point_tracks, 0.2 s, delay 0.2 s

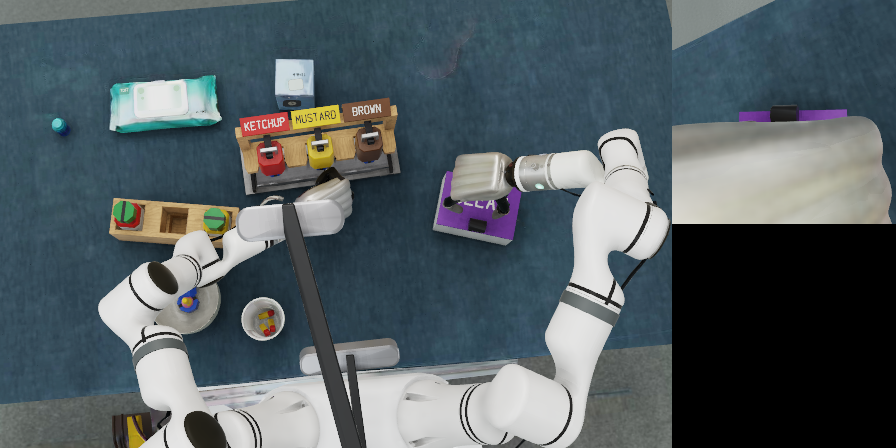R 252 -23 1480, 10 68 72, -95 -15 27, 53, tips -20 89 127, -33 138 146, -32 81 87, -42 81 67, -56 83 54. L -20 -67 1587, -6 -32 95, 99 -14 2, 17, tips -4 97 115, 13 118 143, 18 80 84, 35 78 77, 50 82 63. Camera 1569, 0 -19 -98
0: (480.5, 161.1, 1.394)
1: (499.2, 214.2, 1.471)
2: (458.1, 208.2, 1.490)
3: (-0.020, 0.089, 0.127)
4: (-0.033, 0.138, 0.146)
5: (-0.032, 0.081, 0.087)
6: (-0.042, 0.081, 0.067)
7: (-0.056, 0.083, 0.054)
10: (328.7, 207.6, 1.474)
11: (334.9, 187.3, 1.587)
12: (315.6, 190.0, 1.587)
13: (-0.004, 0.097, 0.115)
14: (0.013, 0.118, 0.143)
15: (0.018, 0.080, 0.084)
16: (0.035, 0.078, 0.077)
17: (0.050, 0.082, 0.063)

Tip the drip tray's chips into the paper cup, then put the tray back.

0: (480.6, 161.1, 1.394)
1: (500.6, 214.4, 1.470)
2: (456.9, 208.0, 1.491)
3: (-0.020, 0.090, 0.126)
4: (-0.033, 0.137, 0.146)
10: (329.4, 210.6, 1.462)
11: (342.4, 189.1, 1.576)
12: (308.7, 193.6, 1.575)
13: (-0.003, 0.093, 0.122)
14: (0.013, 0.129, 0.146)
